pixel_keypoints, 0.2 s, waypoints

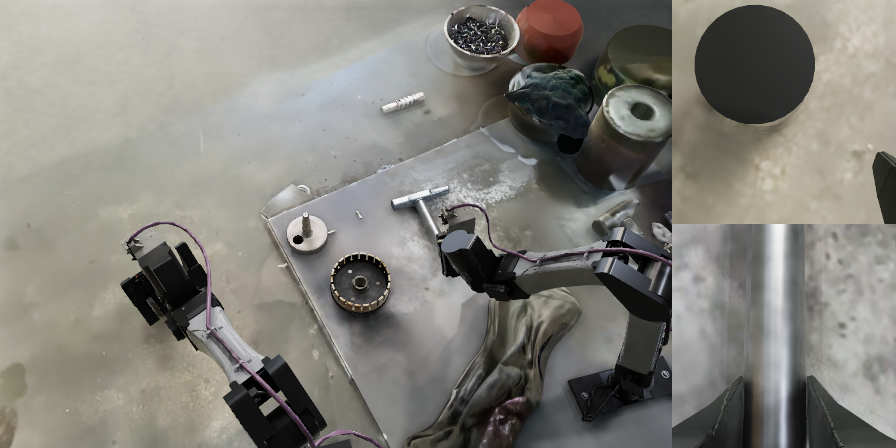R 244 60 1343, -24 -41 88, 95 -29 12, 25. L -332 127 1188, -52 -20 83, 76 -55 34, 86. Camera 1219, 0 -51 -86

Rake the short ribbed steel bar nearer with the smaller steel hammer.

R620539505587504500596499499 L351625500356572501307621499
